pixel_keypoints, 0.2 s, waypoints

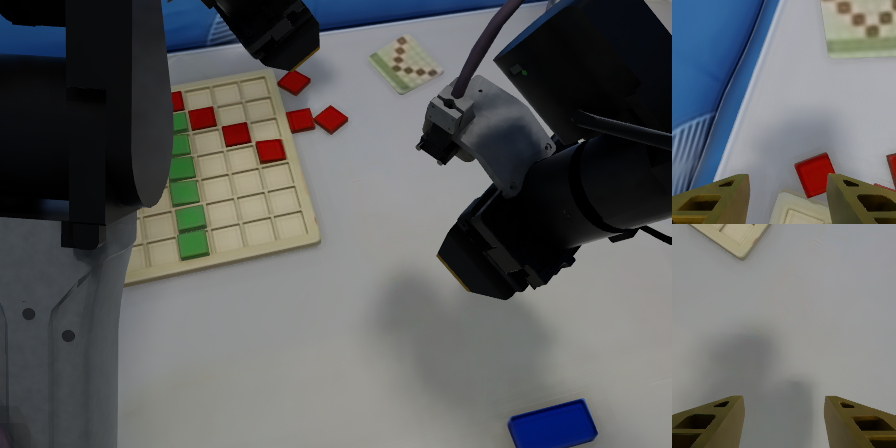R 104 7 541, -38 22 90, 64 -63 43, 40. L -47 -181 708, 33 24 91, 54 75 -39, 37. Camera 546, 0 -55 -84

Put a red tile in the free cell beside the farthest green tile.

R756448500617557498667472501 L404150523479280513443225519
